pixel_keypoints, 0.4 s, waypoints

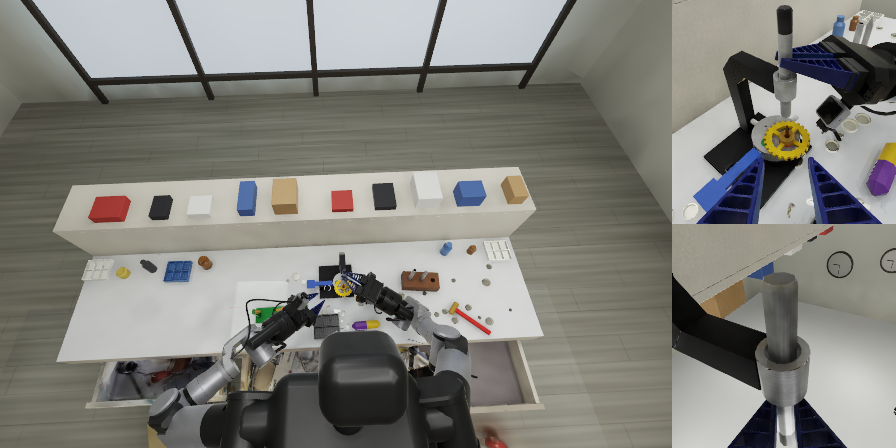R 30 190 1175, -86 -50 -4, -44 78 -44, 14. L -58 267 1144, 67 -38 64, 69 63 -35, 34. Camera 1317, 0 -49 -87

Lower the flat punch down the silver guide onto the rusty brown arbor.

R536601504509573502507580507 L459638500489618500479602500
